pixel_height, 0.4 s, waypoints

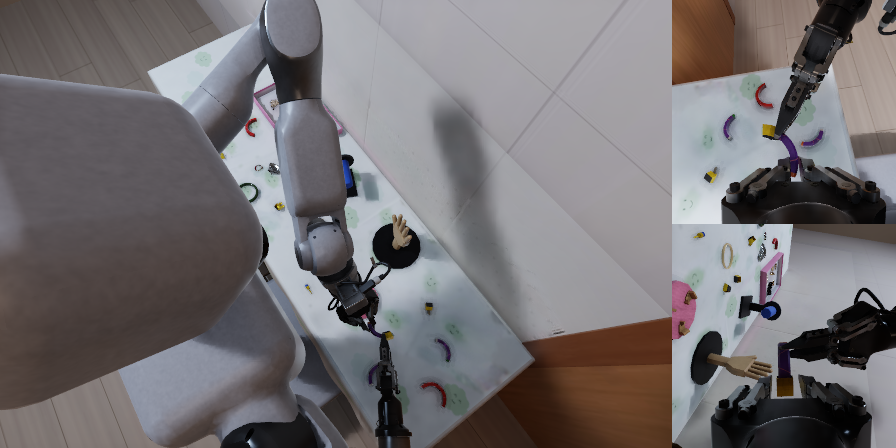R 109 860 70, -1 16 99, -23 -96 16, 29. L 80 868 95, 34 86 -38, -86 13 -49, 9. Camera 1105, 0 93 38, 100 0 0

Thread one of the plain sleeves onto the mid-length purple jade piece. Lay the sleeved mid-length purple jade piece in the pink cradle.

R387351246499501500499 L371329237500500500491
